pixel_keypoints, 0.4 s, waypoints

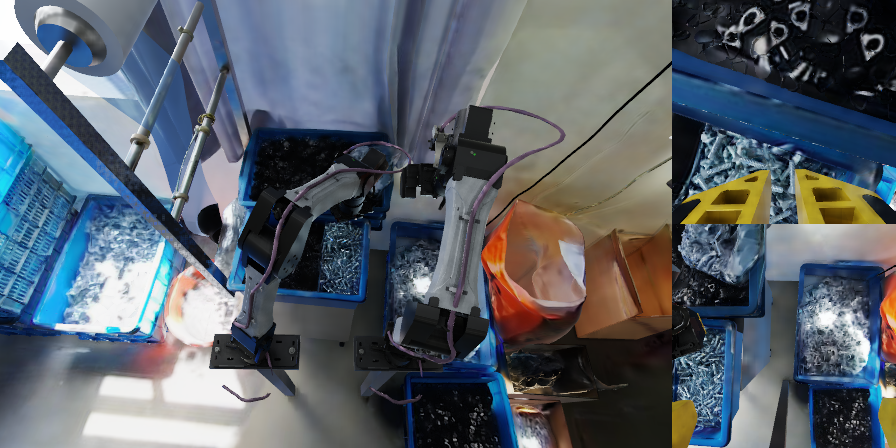R 204 -74 768, -1 6 100, 100 4 1, 94. L 30 -22 990, -7 31 95, 96 -23 15, 12. Camera 926, 1 -50 -87

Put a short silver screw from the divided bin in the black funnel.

R616432500 L517465508516491505507493507
